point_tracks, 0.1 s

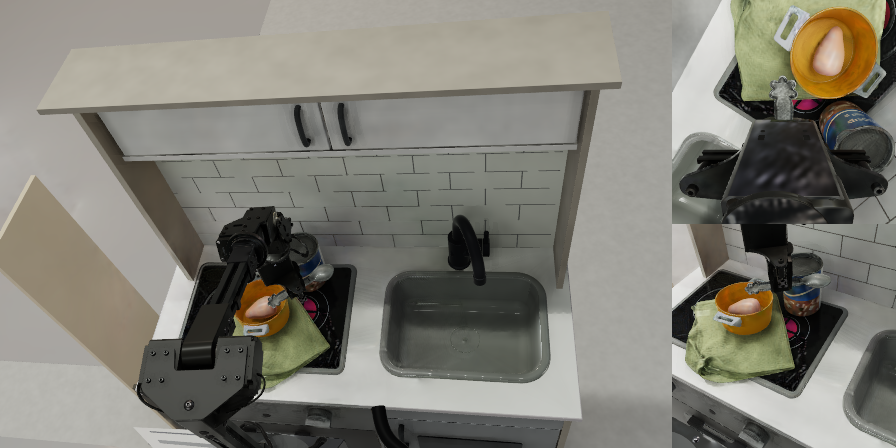R -61 88 904, 19 59 79, -48 -65 60, 13. Camera 927, -18 -60 -78
0: (271.3, 237.6, 0.810)
1: (298.6, 294.0, 0.894)
2: (288.6, 277.9, 0.914)

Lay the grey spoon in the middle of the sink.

0: (299.4, 246.2, 0.803)
1: (322.6, 298.7, 0.892)
2: (316.4, 288.6, 0.904)
